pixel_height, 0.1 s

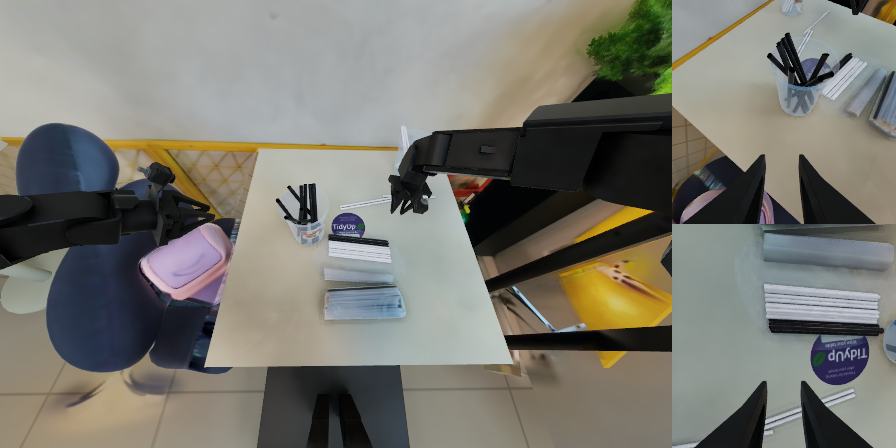R 190 505 339, -15 95 -27, -99 -15 5, 25. L -268 393 249, 62 63 47, 61 0 -79, 25. Base. Camera 654, 2 87 50, 100 -3 0

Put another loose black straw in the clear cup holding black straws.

R396213142507484500501 L206212263500500500501 B500500500
